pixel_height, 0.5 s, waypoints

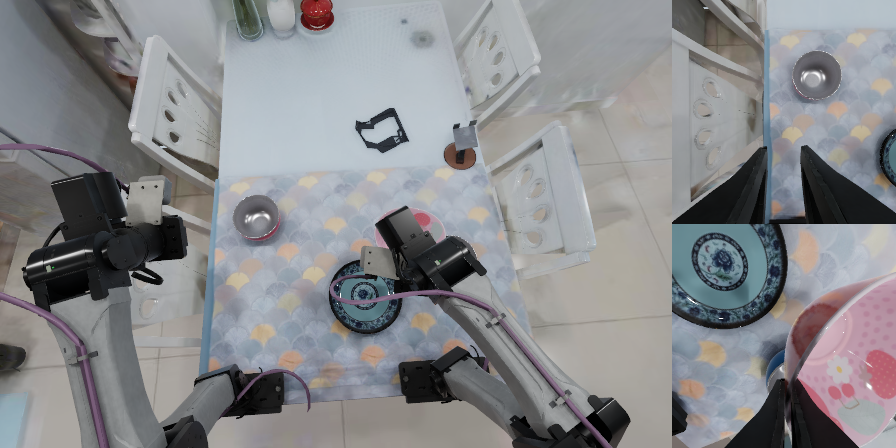R 135 695 176, 5 96 28, 10 -28 95, 4. L -298 569 207, -4 88 48, 100 0 7, 22. Camera 885, -2 93 36, 100 2 0

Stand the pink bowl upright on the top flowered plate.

R381314172508462502496 L173232317500500500501
